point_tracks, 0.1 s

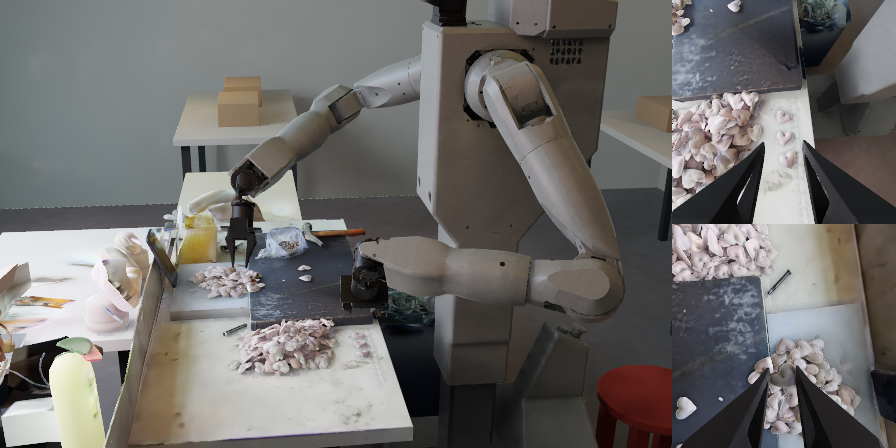R -244 100 2025, -4 99 -15, -100 -4 -3, 30. L 57 189 1790, -5 56 83, 100 2 4, 45. Camera 865, 0 -94 -34
0: (242.4, 216.7, 2.043)
1: (249.6, 263.7, 2.026)
2: (230.1, 262.9, 2.025)
10: (365.5, 281.7, 1.691)
11: (375.6, 308.5, 1.792)
12: (347.0, 308.1, 1.789)

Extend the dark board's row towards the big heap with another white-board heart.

0: (260.3, 219.5, 2.049)
1: (266.0, 266.3, 2.031)
2: (249.3, 265.7, 2.034)
10: (365.5, 281.7, 1.691)
11: (375.8, 308.6, 1.792)
12: (346.7, 308.1, 1.789)
